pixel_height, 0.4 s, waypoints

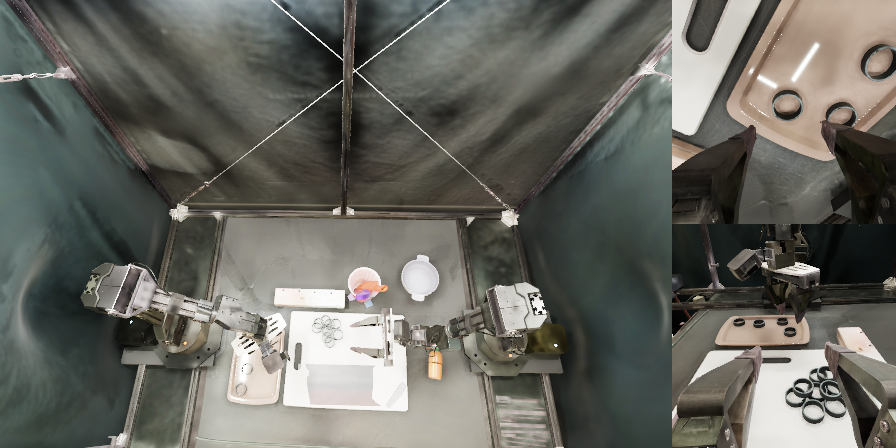R 53 1090 196, -100 0 1, 1 0 100, 52. L -208 1175 209, -1 100 1, -83 0 -56, 53. Camera 1234, 0 89 45, 100 0 0

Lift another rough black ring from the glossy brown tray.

R354337143500500500501 L266340018500500501501
